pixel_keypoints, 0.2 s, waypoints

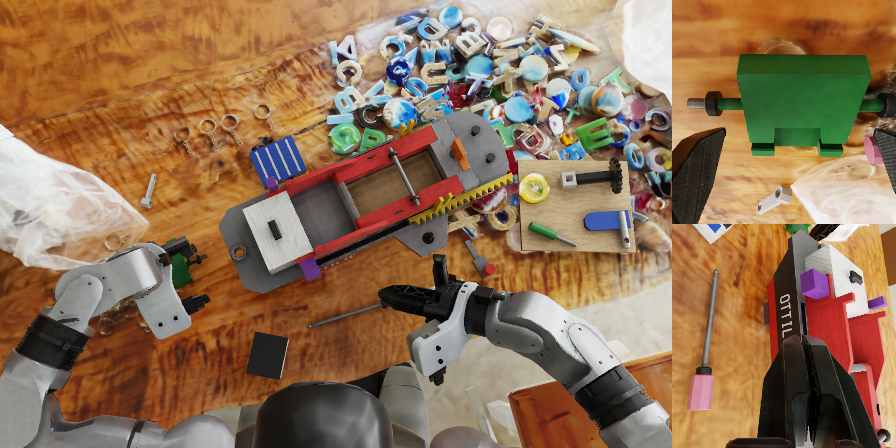R 63 88 722, -84 -12 52, -22 -81 -54, 0. L -245 61 829, -10 1 100, -91 40 -9, 82. Camera 846, 0 -23 -97

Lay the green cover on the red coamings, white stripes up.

R646637500552616500550598500 L309575508292588507363542507
